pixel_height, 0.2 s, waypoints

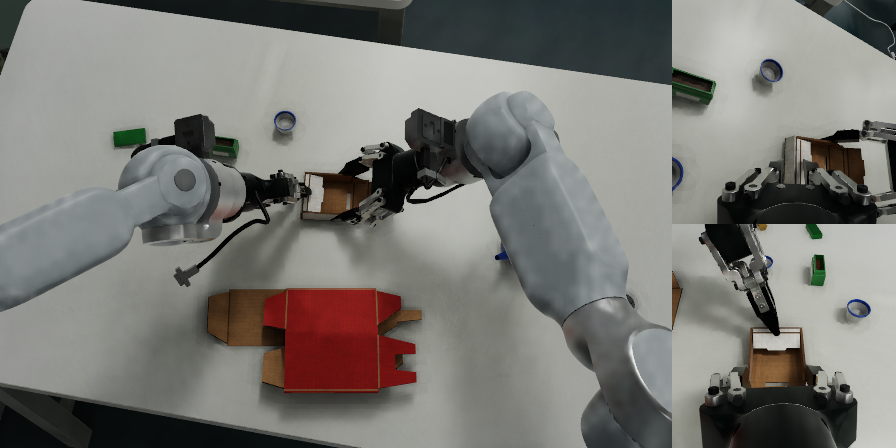R 3 1194 533, -67 74 5, 6 -1 100, 61. L -49 1178 534, 49 80 35, 86 -51 -5, 22. Camera 1204, 0 92 38, 100 0 0

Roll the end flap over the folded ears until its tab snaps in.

R338199010500499500493 L307194027502502534500
